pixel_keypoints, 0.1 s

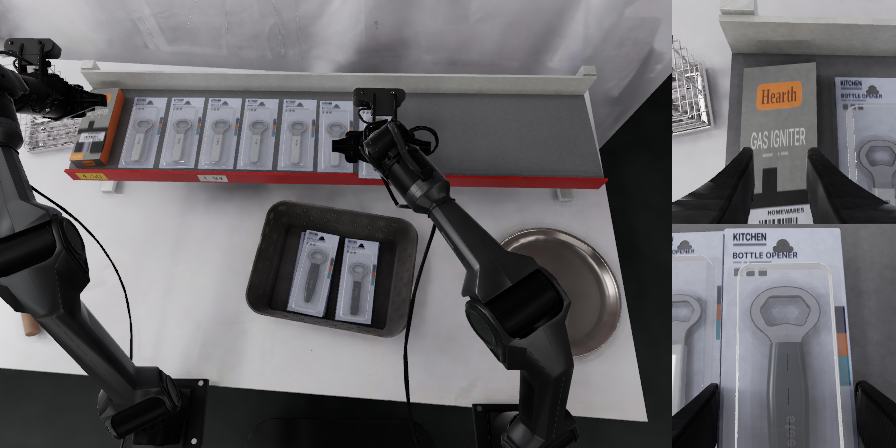R 76 -143 825, 2 -18 98, 100 3 -2, 68. L -469 -220 830, 4 -17 99, 100 2 -4, 27. Camera 881, -1 -40 -92

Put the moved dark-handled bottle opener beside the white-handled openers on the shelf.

R543371538519375534561375533 L201311500258322500235321500
